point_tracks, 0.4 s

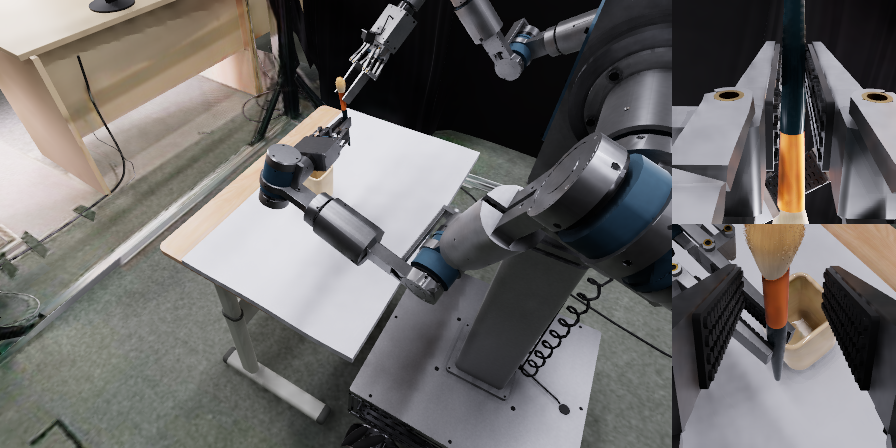R 21 -308 1014, -60 75 29, -36 -58 73, 37. L 20 -246 1046, 37 -54 75, -93 -14 35, 11. Camera 856, 0 -68 -73
0: (376.6, 49.6, 0.979)
1: (349.5, 97.9, 0.993)
2: (340.5, 89.4, 1.034)
10: (325.2, 143.1, 0.956)
11: (338.4, 123.0, 1.052)
12: (350.1, 123.7, 1.041)

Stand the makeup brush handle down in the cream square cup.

0: (375.3, 51.4, 0.980)
1: (348.4, 99.7, 0.994)
2: (339.4, 91.2, 1.036)
10: (325.1, 143.2, 0.956)
11: (340.4, 123.2, 1.050)
12: (348.1, 123.6, 1.043)
